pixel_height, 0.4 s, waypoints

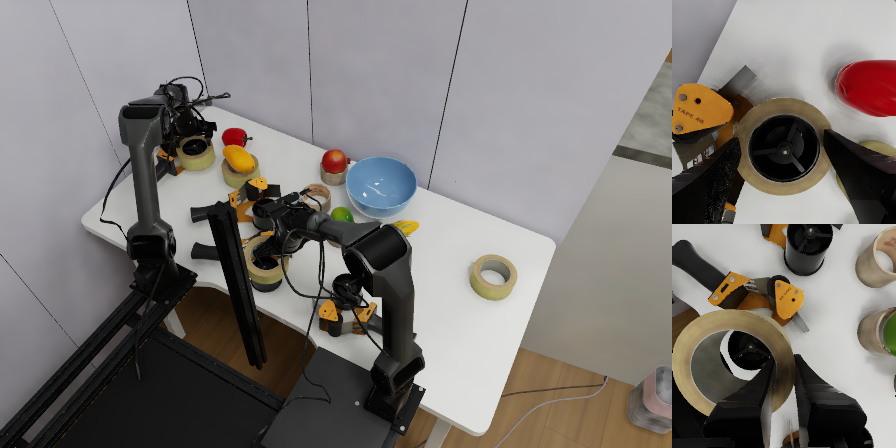R -121 1020 756, -21 91 36, 87 0 50, 19. L -425 1074 1195, -1 97 24, 99 -2 10, 88. Camera 1144, 0 77 63, 100 -1 0

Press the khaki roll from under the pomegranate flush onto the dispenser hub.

R283248124500500500481 L194148055497499499501
